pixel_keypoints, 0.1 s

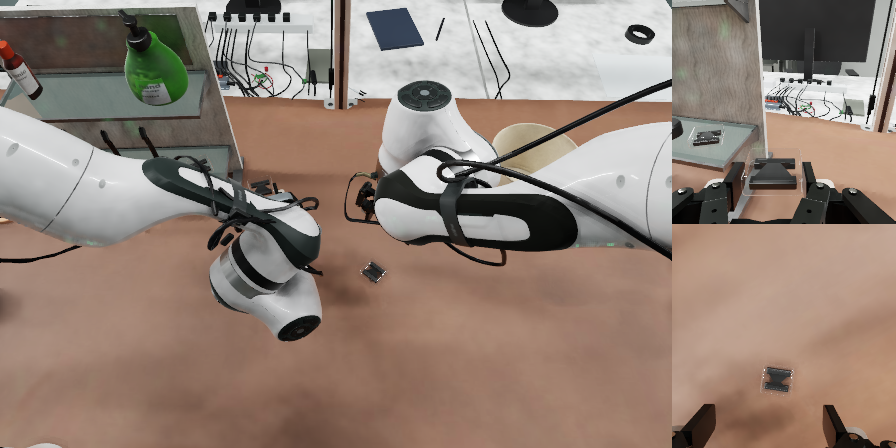R 105 13 849, -2 50 87, 84 47 -25, 88. L -155 -68 884, -28 -65 70, 96 -24 16, 52. Camera 887, 1 -53 -85

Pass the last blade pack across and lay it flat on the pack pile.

R556481544528508539569546538 L416495507410437498396443504
